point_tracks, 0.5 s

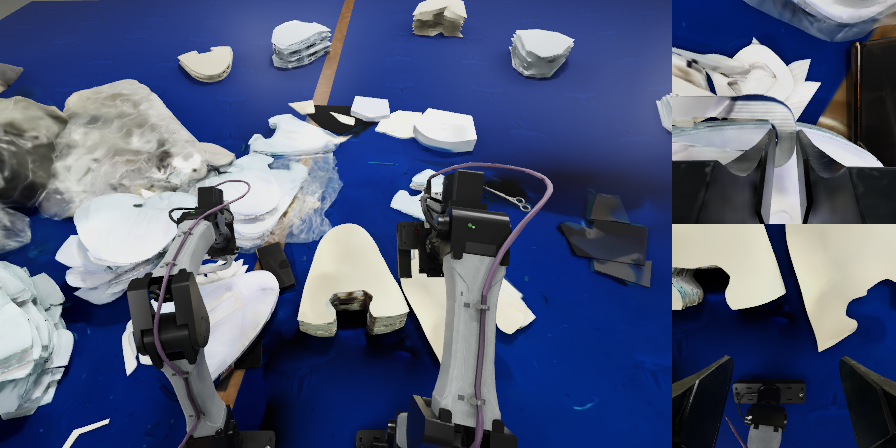R 184 94 637, 2 20 98, 100 -1 -2, 87. L -310 91 922, -13 25 96, 97 -17 17, 17. Camera 873, -1 -62 -78
0: (448.0, 267.3, 0.520)
1: (401.3, 271.6, 0.638)
2: (455.4, 271.3, 0.637)
10: (219.2, 248.4, 0.806)
11: (234.8, 254.4, 0.925)
12: (221.8, 256.8, 0.918)

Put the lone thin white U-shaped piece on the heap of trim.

0: (448.0, 267.4, 0.520)
1: (401.3, 271.6, 0.638)
2: (455.3, 271.3, 0.636)
10: (219.6, 252.0, 0.864)
11: (229.8, 256.7, 0.981)
12: (223.3, 259.0, 0.976)
